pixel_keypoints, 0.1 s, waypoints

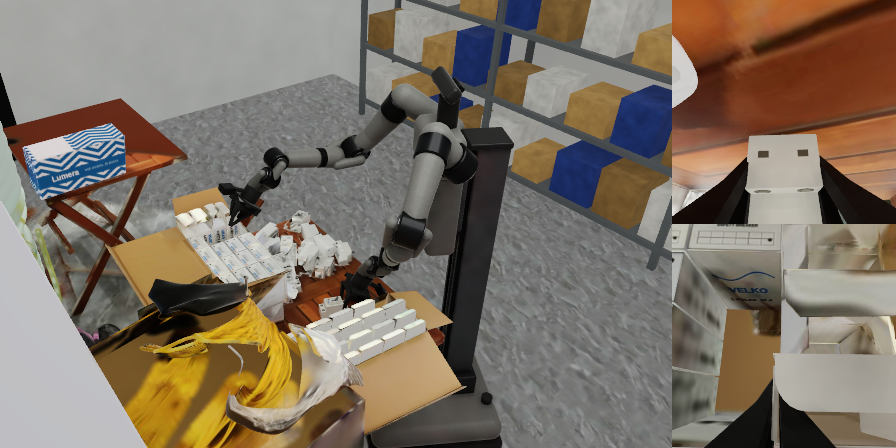R -329 -4 1973, -57 81 10, -55 -47 69, 2. L 25 256 1954, -49 78 40, 22 55 -80, 38. Camera 1339, 0 -83 -56

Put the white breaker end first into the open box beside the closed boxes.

R417440491396488493395485490 L527579500509625508507619492
